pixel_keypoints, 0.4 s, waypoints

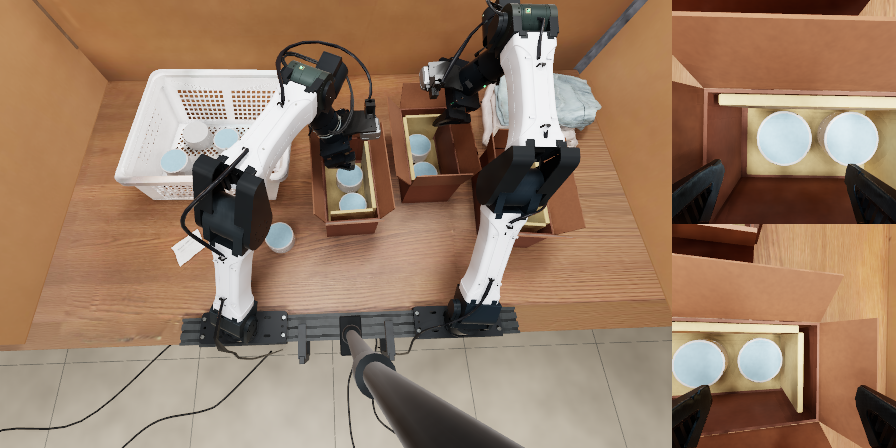R 230 -276 720, -41 14 90, -5 -99 13, 90. L 30 -168 739, 41 30 86, 7 93 -36, 80. Camera 790, 0 -34 -94

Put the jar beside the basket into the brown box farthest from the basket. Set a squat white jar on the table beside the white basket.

R644270471602351478598277474 L483307365513386388510330382
